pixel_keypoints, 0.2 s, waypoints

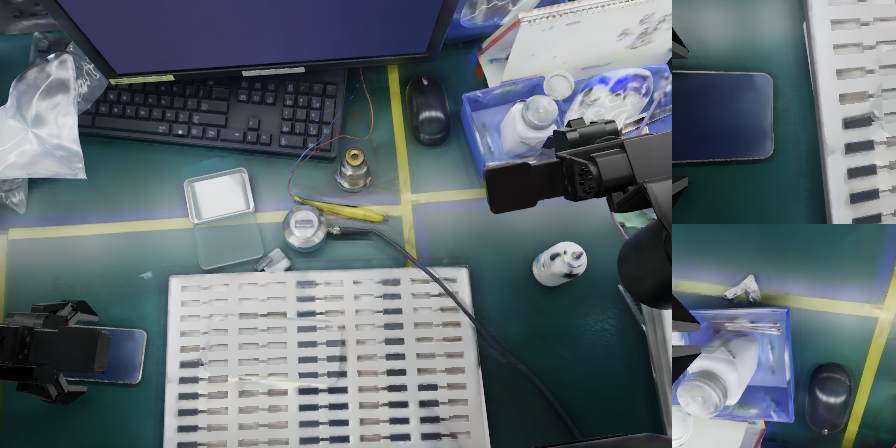R 274 -85 774, 0 -17 99, -22 -96 -16, 11. L -329 168 816, 24 25 94, -7 97 -25, 83. Camera 848, 0 -24 -97

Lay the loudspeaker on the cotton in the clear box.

R759408500721413500717382500 L182670455239742463257624461
